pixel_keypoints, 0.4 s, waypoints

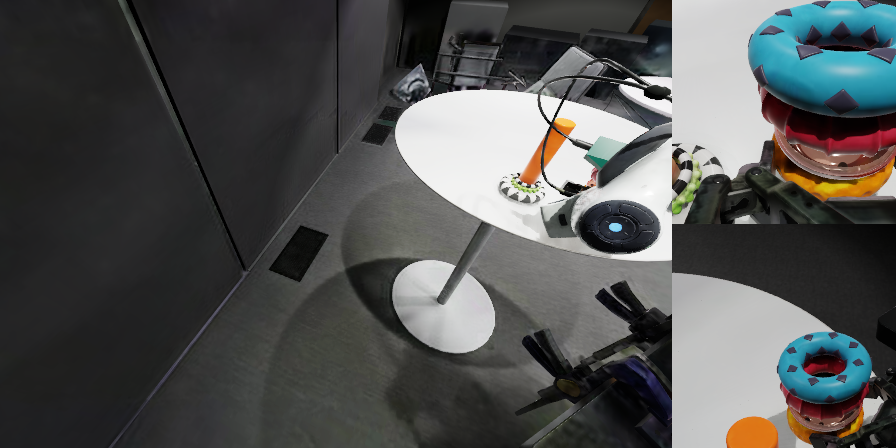R 575 -53 577, 67 -17 72, 68 54 -50, 86. Camera 452, 0 -68 -73

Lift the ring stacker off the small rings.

R749493571733469540766491578
